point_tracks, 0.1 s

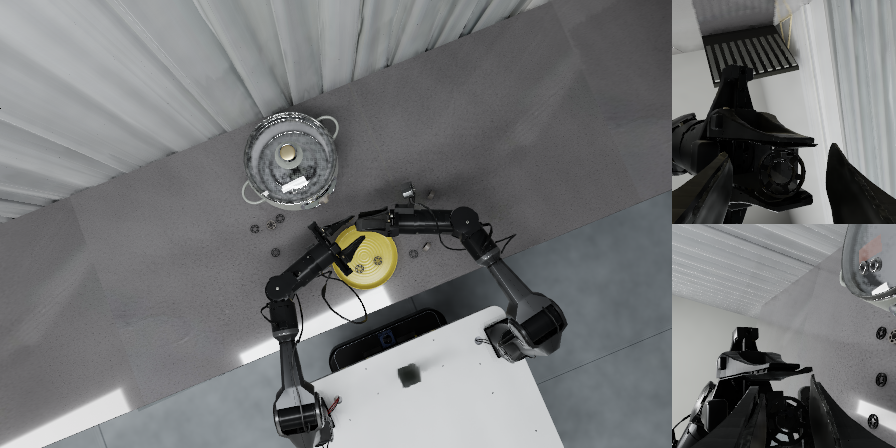R 59 -6 951, -99 -1 12, 12 -30 95, 21. L 41 12 954, 77 -62 15, -59 -78 -19, 47. Camera 1185, 0 -7 -100
0: (415.9, 221.7, 0.936)
1: (361.4, 224.0, 0.931)
2: (362.5, 218.7, 0.970)
10: (312.8, 262.8, 0.936)
11: (345.5, 217.9, 0.948)
12: (362.6, 240.9, 0.961)

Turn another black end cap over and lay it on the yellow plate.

0: (417.4, 221.2, 0.935)
1: (363.2, 222.1, 0.940)
2: (363.6, 219.5, 0.959)
10: (311.4, 263.7, 0.938)
11: (343.9, 218.7, 0.950)
12: (361.3, 242.0, 0.962)
